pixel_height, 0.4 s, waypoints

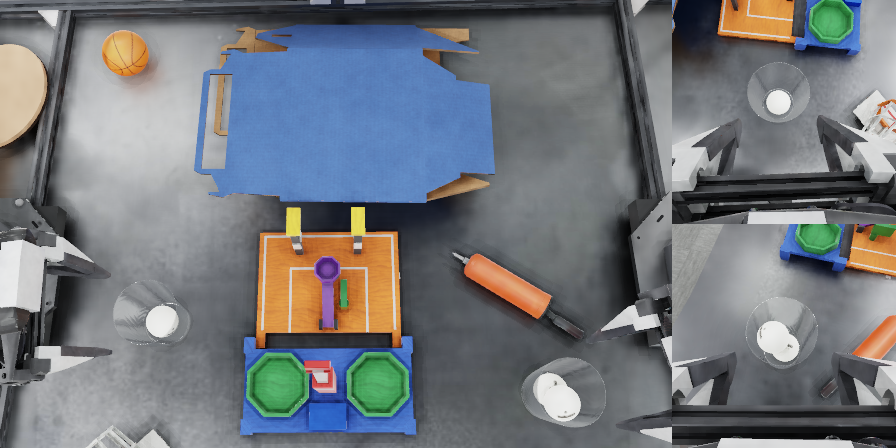R 275 661 35, -59 79 -14, -24 -1 97, 80. L -276 660 109, 60 80 6, 11 -1 -99, 78. Camera 781, -2 95 30, 100 2 0

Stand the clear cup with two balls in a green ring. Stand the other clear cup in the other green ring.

R587387075500500500501 L124318076500500500501
